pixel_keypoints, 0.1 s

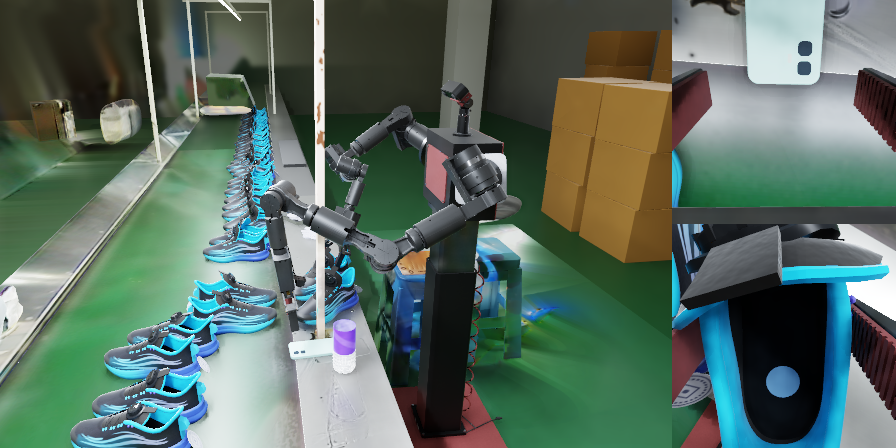R -31 154 1774, -35 94 2, -65 -26 72, 73. L -121 275 1424, 12 92 37, 22 34 -92, 85. Camera 847, 0 -94 -34

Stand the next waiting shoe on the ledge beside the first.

R504522504497573512487566496 L450590500460661497455631503
